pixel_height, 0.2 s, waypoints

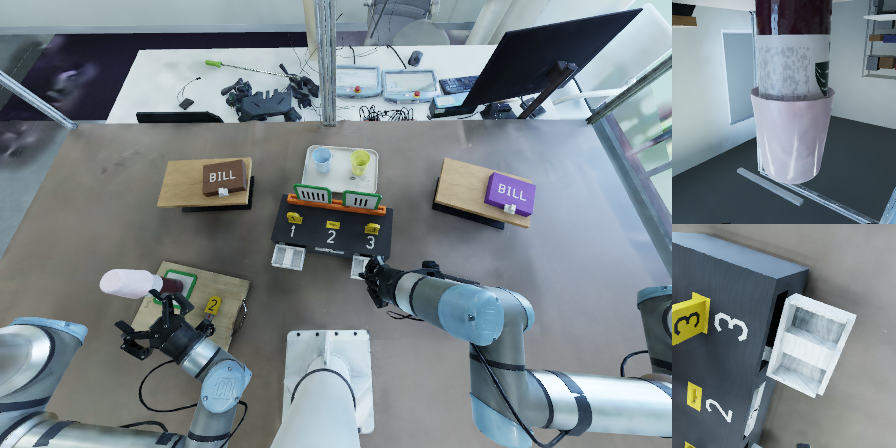R 69 603 82, -40 86 30, 10 37 -92, 0. L -479 557 4, -75 -29 59, -62 0 -79, 87. Camera 802, -1 94 35, 100 1 0

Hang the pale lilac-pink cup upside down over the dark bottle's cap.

R364275199500500500540 L135306245500500500501
